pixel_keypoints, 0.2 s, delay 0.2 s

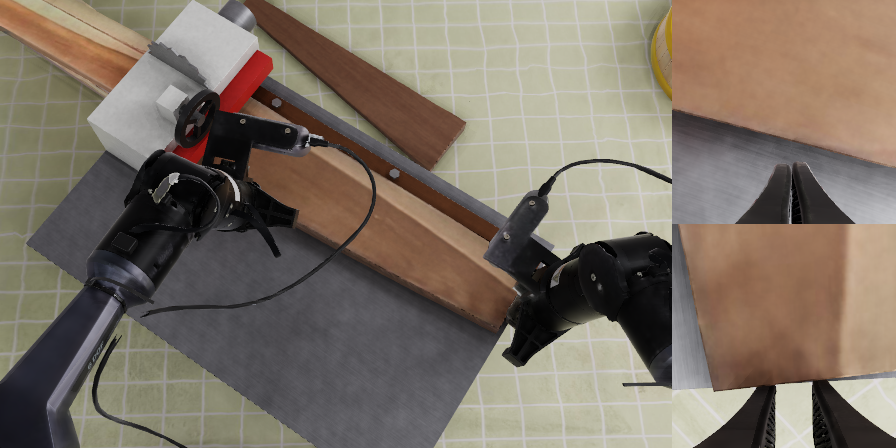R 203 99 836, -17 28 95, 60 -73 32, 14. L -102 -21 853, 13 2 99, 96 24 -13, 0. Camera 934, 0 -36 -93

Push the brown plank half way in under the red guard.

R686552510632596512647566509 L335545437385524444368516444
